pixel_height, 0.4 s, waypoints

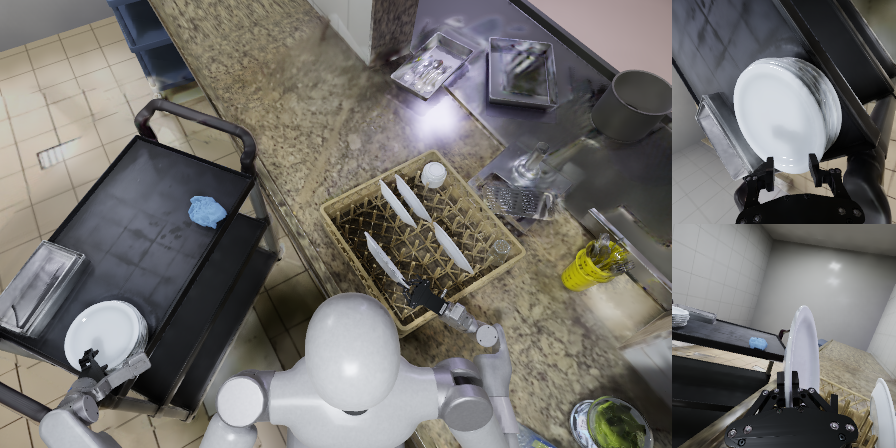R 184 1082 393, -85 -25 47, 53 -33 78, 6. L -621 1118 191, -32 76 57, 36 65 -67, 40. Camera 1308, 0 88 47, 100 0 0

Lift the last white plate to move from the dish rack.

R348270233524474467494 L098362190500500500501
